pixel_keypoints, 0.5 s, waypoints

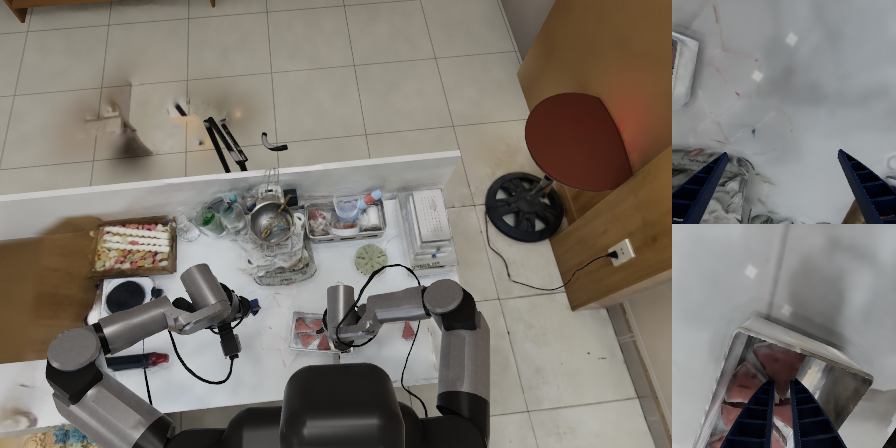R 4 324 1296, 0 39 92, 33 87 -37, 13. L -276 256 1205, 0 39 92, -95 30 -13, 102. Camera 1347, 0 -39 -92

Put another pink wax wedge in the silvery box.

R502650510501655507503665511 L389627500375653499421629500
